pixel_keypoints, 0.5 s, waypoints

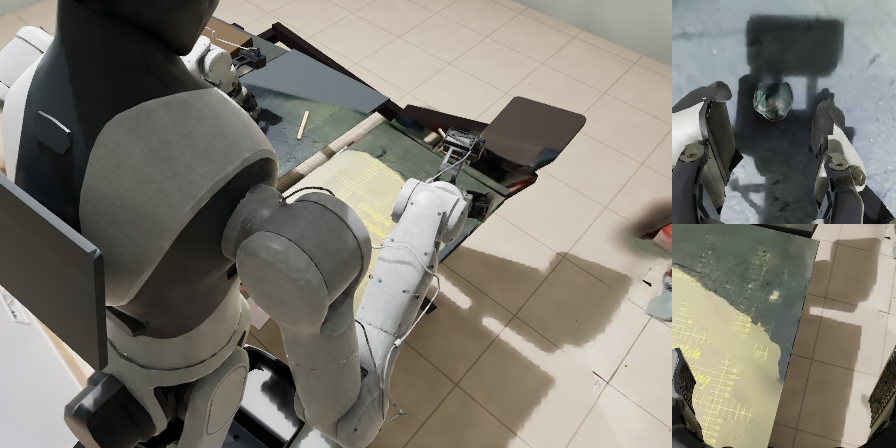R 245 -60 1044, 41 -18 89, 87 38 -32, 120. L -230 -310 1439, 28 25 93, 81 46 -37, 49. Camera 982, 1 -62 -78

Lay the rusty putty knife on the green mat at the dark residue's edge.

L382274451416318454394301457
